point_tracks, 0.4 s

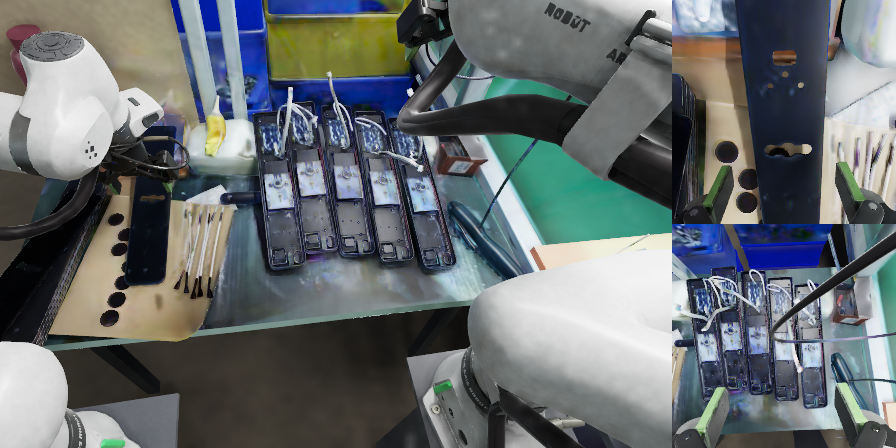R 142 -229 541, -14 9 98, 99 -6 15, 91. L -377 -69 792, -10 43 90, 99 -6 14, 90. Camera 711, 8 -58 -81
0: (487.3, -4.4, 0.423)
1: (401.8, 53.7, 0.533)
2: (479.7, 54.0, 0.549)
10: (122.0, 153.2, 0.684)
11: (173.9, 187.9, 0.800)
12: (114.8, 190.4, 0.784)

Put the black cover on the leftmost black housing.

10: (122.7, 155.2, 0.685)
11: (174.6, 189.4, 0.801)
12: (115.4, 192.2, 0.785)
